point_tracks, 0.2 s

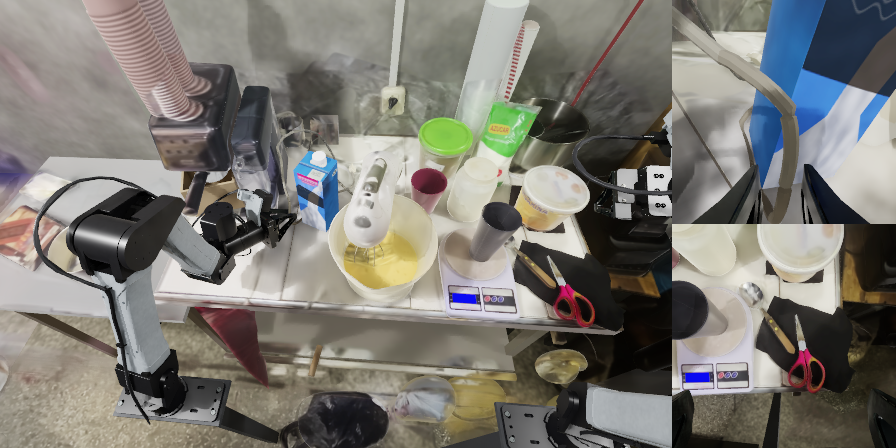R 454 -26 509, 9 15 98, 99 7 -10, 98. L -119 -22 844, 74 -41 54, 68 39 -63, 24. Camera 732, -5 -59 -81
0: (718.6, 185.6, 0.391)
1: (595.1, 204.2, 0.515)
2: (680.0, 208.9, 0.503)
10: (246.1, 235.9, 0.779)
11: (293.7, 218.7, 0.830)
12: (283.2, 212.1, 0.858)

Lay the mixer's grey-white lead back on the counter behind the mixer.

0: (718.7, 185.5, 0.391)
1: (595.1, 204.1, 0.515)
2: (680.1, 208.8, 0.503)
10: (235.0, 240.3, 0.760)
11: (284.4, 221.9, 0.809)
12: (274.0, 214.7, 0.837)
